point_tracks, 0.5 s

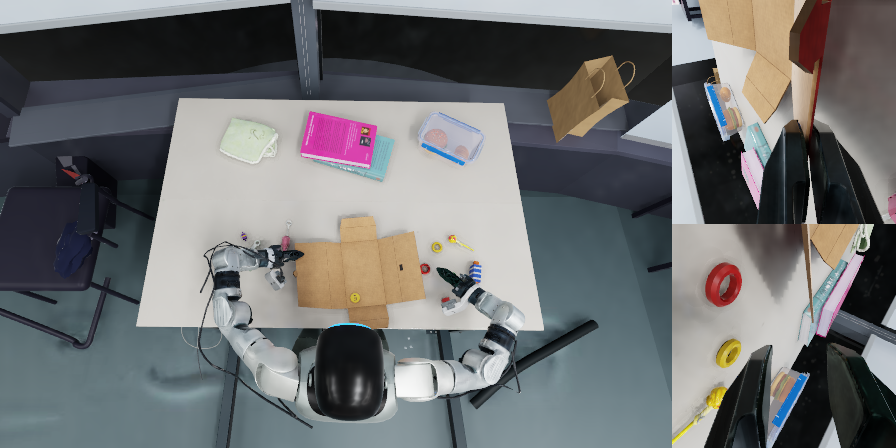R 300 136 1010, -62 -47 63, -47 -42 -78, 27. L -105 90 1033, 84 -3 55, -51 32 80, 3. Camera 1079, 1 -33 -94
0: (477.8, 297.1, 0.935)
1: (443.2, 274.3, 1.028)
2: (439.2, 269.1, 0.992)
10: (260.9, 258.3, 0.967)
11: (298.5, 255.8, 1.042)
12: (301.8, 253.8, 1.024)

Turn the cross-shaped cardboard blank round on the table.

0: (477.8, 297.1, 0.935)
1: (443.1, 274.3, 1.028)
2: (439.3, 269.1, 0.992)
10: (260.8, 253.3, 0.971)
11: (298.7, 253.2, 1.044)
12: (301.6, 251.6, 1.028)
